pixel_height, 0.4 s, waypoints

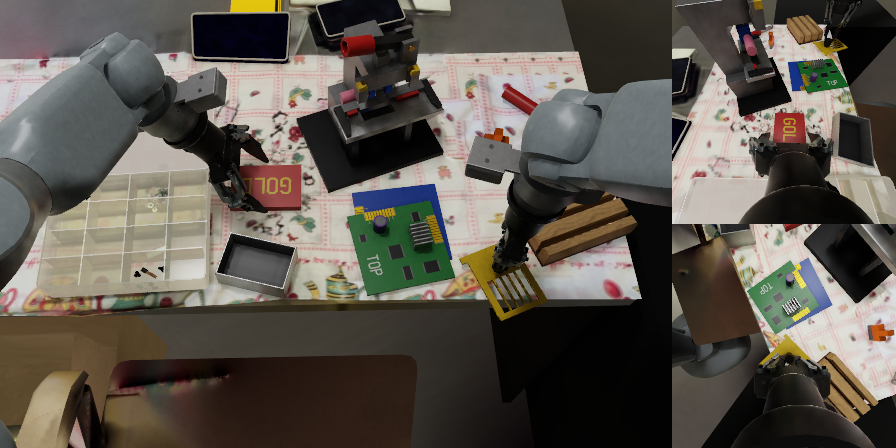R 231 848 393, -2 100 0, 37 0 93, 20. L -108 864 529, 50 86 1, 2 0 -100, 90. Camera 876, 0 88 47, 100 0 0

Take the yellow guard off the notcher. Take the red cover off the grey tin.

R500264019500500499480 L265187010500500500501
